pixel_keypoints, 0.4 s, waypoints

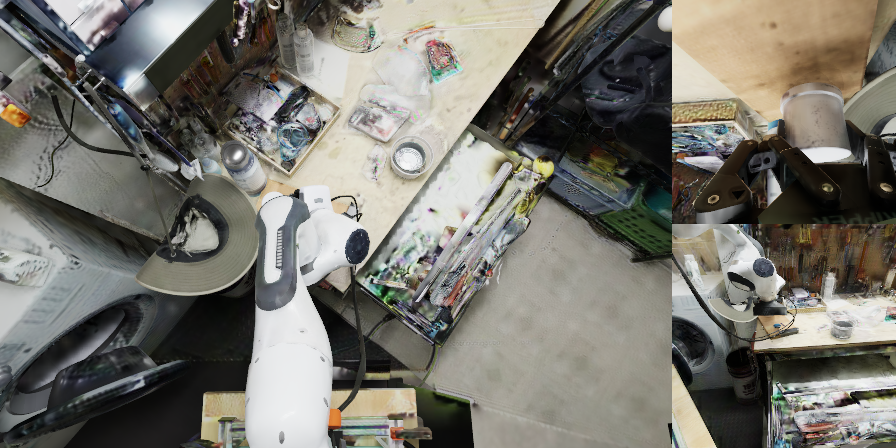R -152 -43 977, -56 -25 79, -63 75 -21, 62. Camera 1013, 0 -23 -97

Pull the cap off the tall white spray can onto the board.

R464492514448465508437482518
